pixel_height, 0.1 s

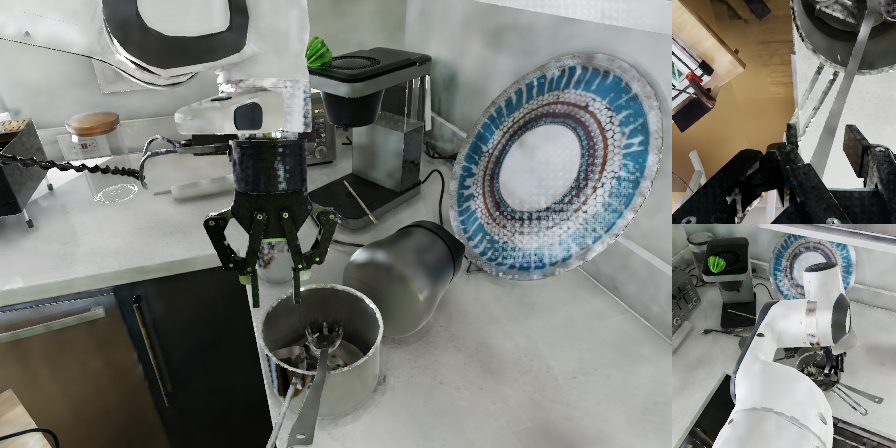R -72 319 369, 0 94 -33, 98 7 18, 40. Camera 550, -1 53 85, 100 2 0

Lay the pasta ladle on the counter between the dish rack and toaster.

R308316215494527493499
